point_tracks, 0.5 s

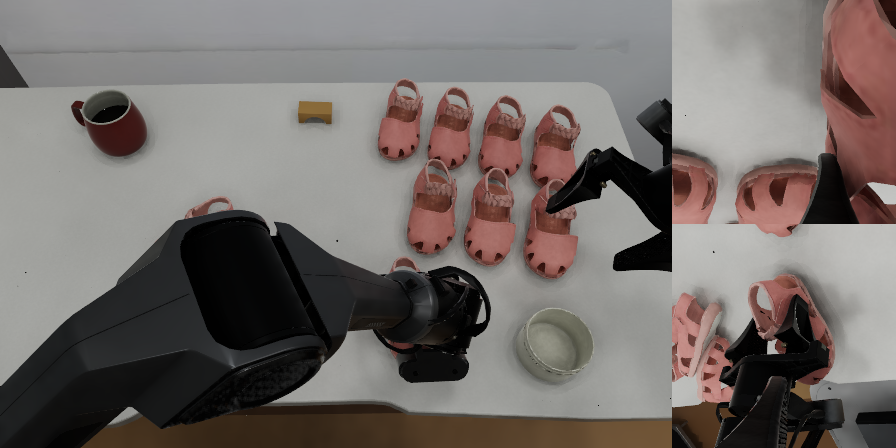R 273 7 564, -47 38 80, 78 61 17, 95. L 100 92 714, -2 3 100, -100 4 -2, 56. Camera 712, 0 -52 -86
0: (707.7, 180.9, 0.468)
1: (553.7, 197.6, 0.554)
2: (628.9, 262.9, 0.574)
10: (427.0, 302.4, 0.594)
11: (381.7, 293.1, 0.713)
12: (437.4, 290.6, 0.715)

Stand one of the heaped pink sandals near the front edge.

0: (707.7, 181.0, 0.468)
1: (553.4, 197.6, 0.554)
2: (629.3, 263.3, 0.574)
10: (430.7, 306.3, 0.599)
11: (377.1, 295.7, 0.718)
12: (449.3, 293.0, 0.720)
